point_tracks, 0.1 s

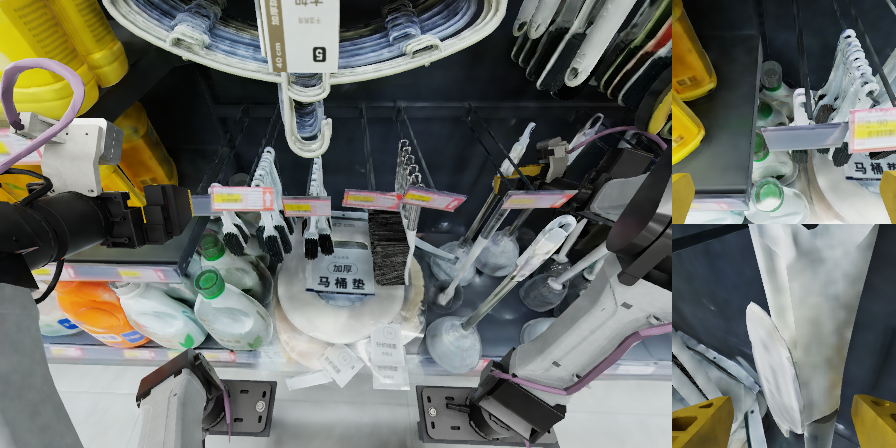R 393 -108 639, -50 -44 75, 86 -35 36, 62. L -256 -31 371, 5 -30 95, 100 1 -5, 94. Camera 862, -1 -63 -77
0: (567.0, 196.1, 0.550)
1: (496.7, 181.9, 0.624)
2: (519.7, 171.4, 0.654)
10: (50.4, 229.1, 0.257)
11: (184.9, 200.7, 0.369)
12: (101.2, 199.9, 0.374)

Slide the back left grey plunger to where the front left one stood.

0: (569.2, 192.7, 0.547)
1: (498.7, 178.6, 0.623)
2: (522.5, 166.8, 0.650)
10: (50.4, 229.0, 0.257)
11: (184.9, 200.6, 0.369)
12: (101.3, 199.8, 0.374)
